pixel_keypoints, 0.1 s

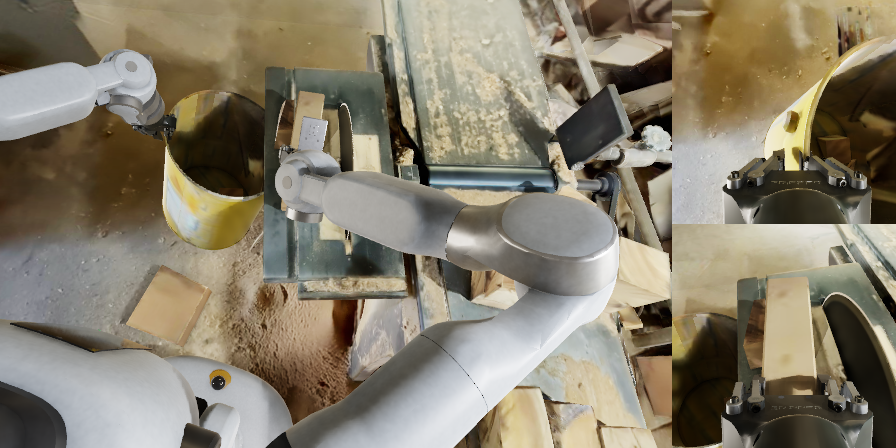R -68 -152 938, -8 -30 95, 98 16 14, 54. L -414 -208 1073, -14 15 98, 99 2 14, 16. Camera 884, 13 -40 -91

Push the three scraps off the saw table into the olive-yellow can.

R462391505451376505472381502 L317337501334366500326366502
